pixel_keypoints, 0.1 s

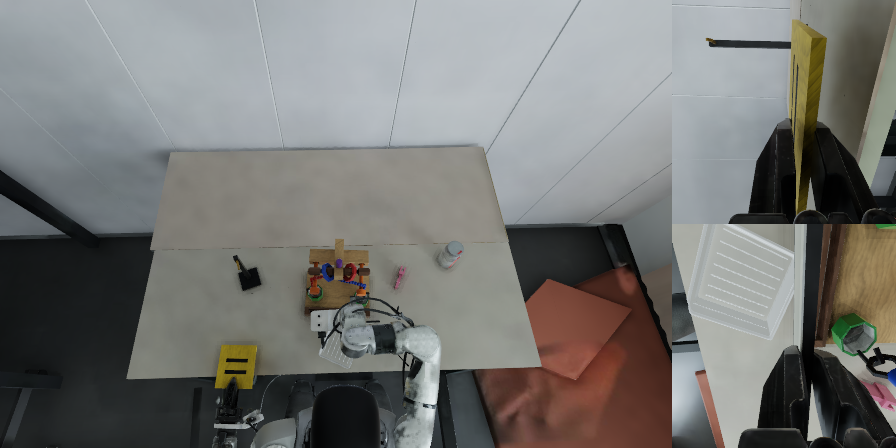R 32 256 928, -2 31 95, -3 -95 31, 5. L -275 430 971, 2 -89 45, 1 45 89, 5. Camera 1104, 1 -44 -90

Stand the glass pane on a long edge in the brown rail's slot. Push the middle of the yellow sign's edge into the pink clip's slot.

R502635503502646503502636501 L393811500401736496398735504
